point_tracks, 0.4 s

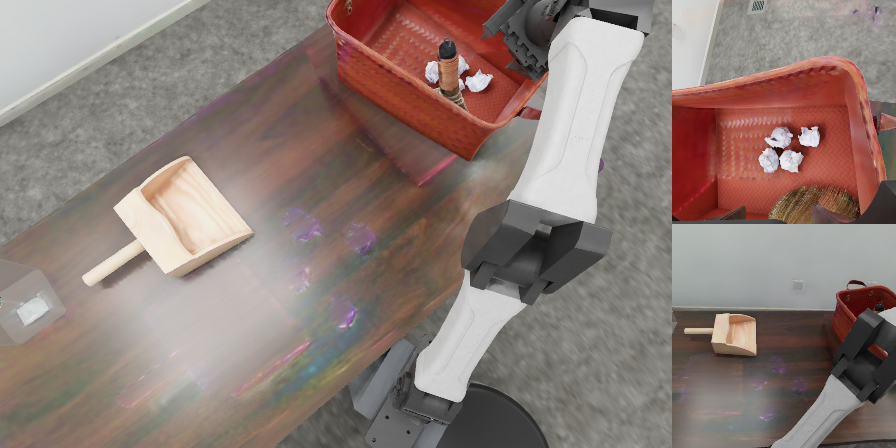R 246 -263 653, 4 -36 93, 72 65 22, 57. Camera 757, 0 -25 -97
0: (528.4, 49.0, 0.541)
1: (481.7, 31.9, 0.644)
2: (514.2, 69.6, 0.661)

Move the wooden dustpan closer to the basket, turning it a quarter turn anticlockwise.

0: (545.4, 79.0, 0.499)
1: (489.6, 57.9, 0.604)
2: (519.7, 100.7, 0.623)
